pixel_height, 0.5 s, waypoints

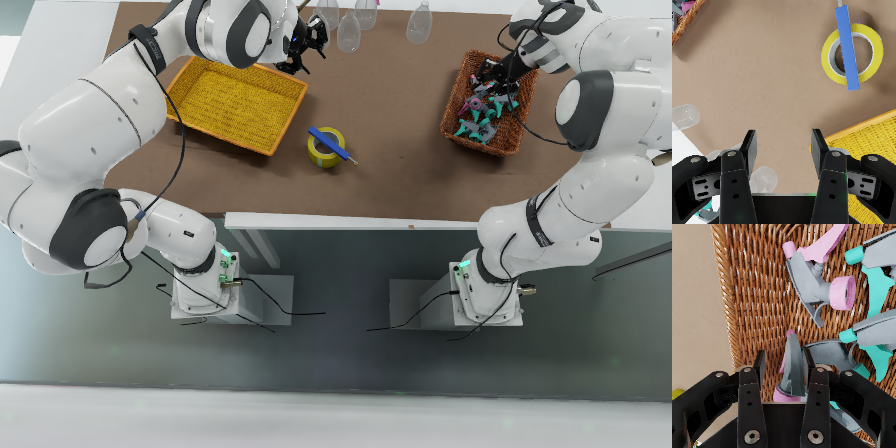R 440 979 780, -46 89 5, 84 45 -31, 41. L -52 739 670, 35 91 23, -75 42 -52, 48. Camera 1054, 0 94 33, 100 0 0

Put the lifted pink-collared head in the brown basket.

R498071156500500501499 L314061316500500500499
